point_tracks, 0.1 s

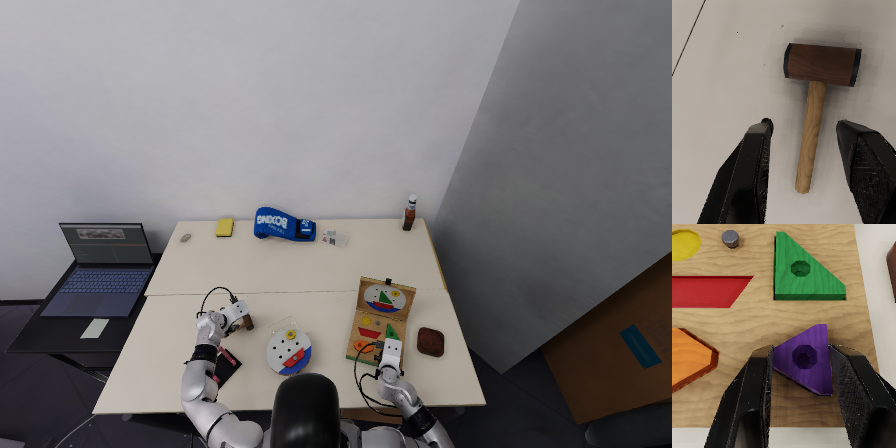R 173 418 932, 19 -9 98, 97 17 -18, 31. L -352 338 992, 10 30 95, 58 76 -30, 35. Camera 1023, 0 -69 -73
0: (388.6, 375.3, 0.815)
1: (381.3, 350.9, 0.937)
2: (397.1, 354.8, 0.928)
10: (217.1, 322.6, 0.878)
11: (238.0, 328.7, 0.984)
12: (230.4, 315.0, 1.000)

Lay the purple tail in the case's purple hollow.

0: (388.8, 375.3, 0.817)
1: (386.2, 351.8, 0.935)
2: (392.4, 353.3, 0.932)
10: (217.1, 322.6, 0.878)
11: (238.0, 328.8, 0.983)
12: (230.4, 314.9, 1.000)
